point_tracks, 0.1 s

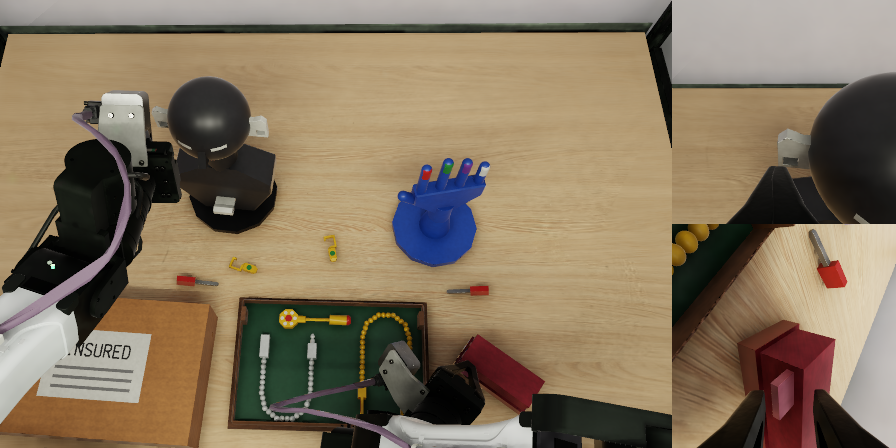R 164 200 806, 49 -35 80, 37 -75 -55, 26. L -228 -109 741, 0 -70 71, 100 0 1, 0. Camera 871, 1 -40 -92
0: (428.0, 433.9, 0.710)
1: (453.4, 387.5, 0.819)
2: (470.5, 366.0, 0.793)
10: (121.8, 200.9, 0.656)
11: (154.5, 133.3, 0.741)
12: (137.8, 133.2, 0.741)

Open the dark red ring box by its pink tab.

0: (433.7, 426.8, 0.717)
1: (459.2, 381.8, 0.825)
2: (475.9, 360.3, 0.800)
10: (124.6, 229.7, 0.645)
11: (164.4, 161.8, 0.735)
12: (134.9, 161.5, 0.734)
